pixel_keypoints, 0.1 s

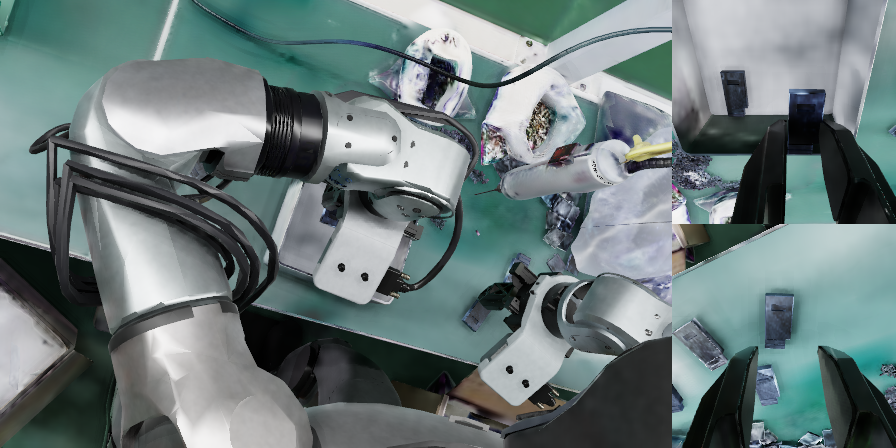R 165 84 728, -33 8 94, -72 -66 -20, 32. L 4 -20 658, -34 9 94, -88 -38 -28, 18. Camera 689, 32 -8 -94

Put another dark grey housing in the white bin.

R738635504680654503646605504 L560436497491454499522475497
